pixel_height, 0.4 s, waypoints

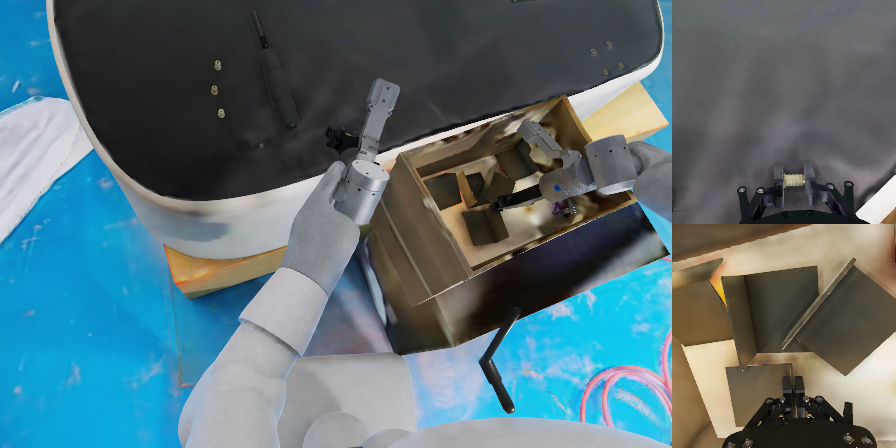R 494 771 352, -24 97 8, 95 22 24, 3. L 149 711 461, 5 61 79, 98 12 -16, 20. Camera 1486, 16 92 35, 99 -17 0

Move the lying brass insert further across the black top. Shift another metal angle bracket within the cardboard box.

R504205737499499498497 L351134788500500500480
